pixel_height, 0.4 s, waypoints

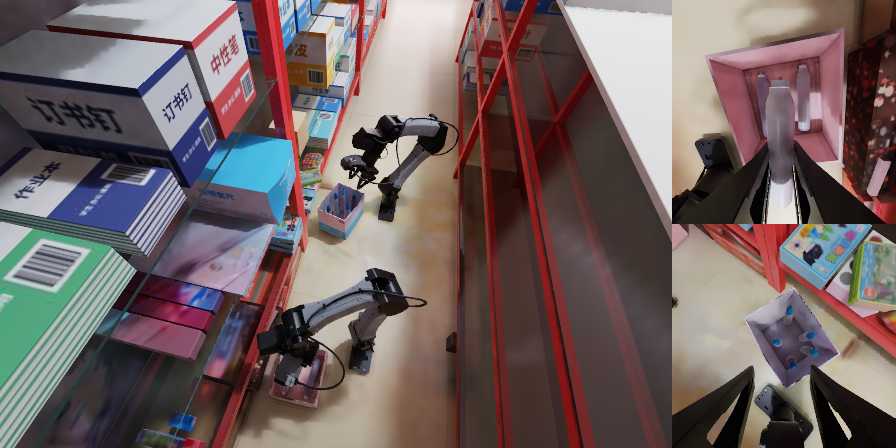R 75 883 857, -44 86 -25, -47 1 88, 60. L -105 1008 231, 0 99 -15, -94 5 35, 23. Camera 1130, 0 80 59, 100 0 0

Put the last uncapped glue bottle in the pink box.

R355178254501508500501 L298365128501493504496
